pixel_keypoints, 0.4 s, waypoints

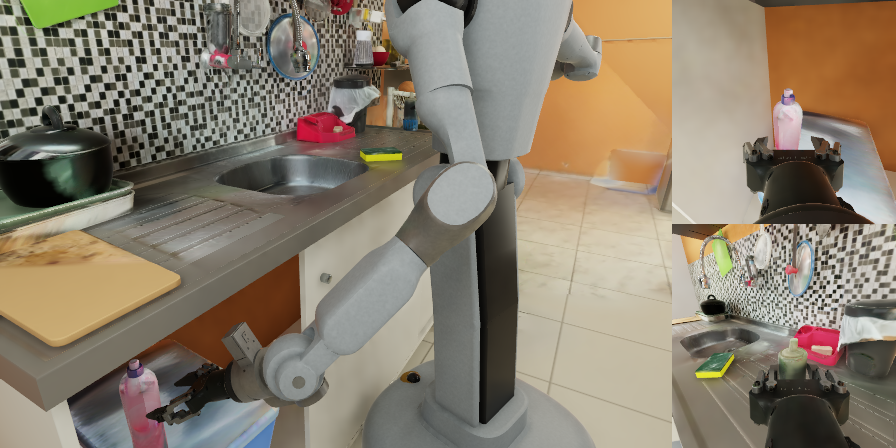R 269 -420 1561, -95 30 -5, -16 -36 92, 49. L -311 315 783, -86 33 40, 28 -35 89, 79. Camera 304, 0 -93 -37

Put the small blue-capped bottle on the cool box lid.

R606307498575322511573321486 L383742491350730494313792487
